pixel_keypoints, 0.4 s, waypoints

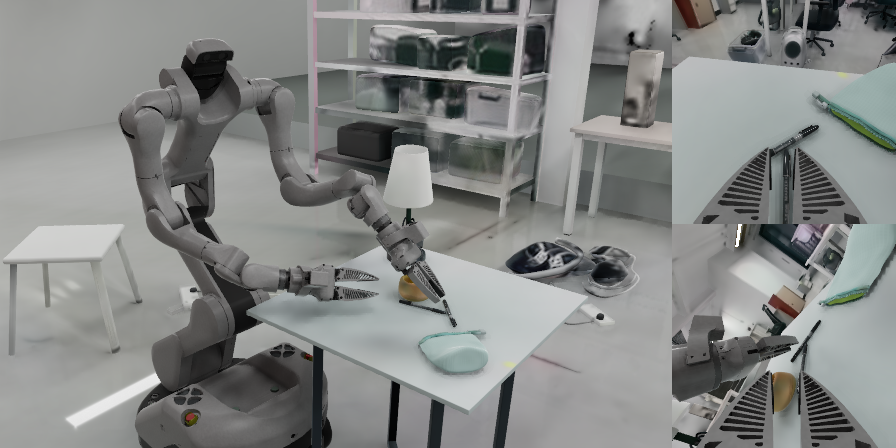R 103 174 1748, 97 10 21, -5 98 -20, 34. L 284 199 1767, 60 79 -8, -50 29 -81, 30. Base. Camera 845, 0 -94 -34

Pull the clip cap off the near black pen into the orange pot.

R496588501538576501537609501 L575557498596615496604603500 B500500500
